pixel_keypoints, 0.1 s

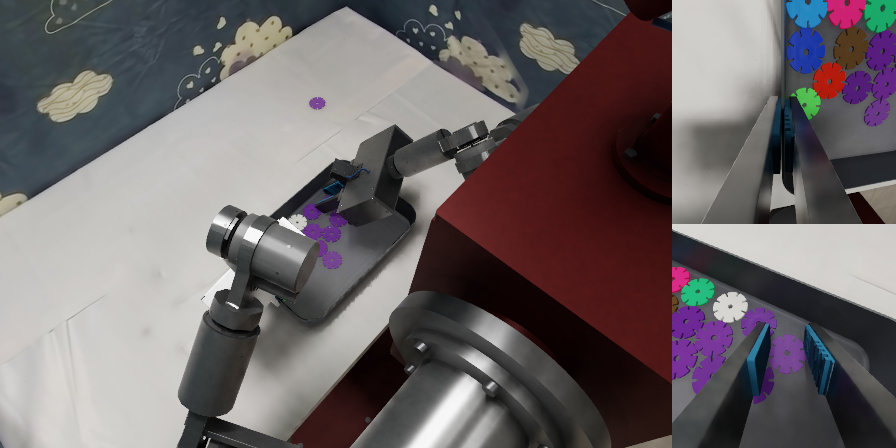R -14 -45 890, -62 24 75, 28 -82 49, 28. L -92 110 785, 5 34 94, 67 -71 22, 2. Camera 761, 0 -51 -86

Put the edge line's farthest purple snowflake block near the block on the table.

R539411473487459476494430473 L426578500444601499436613501
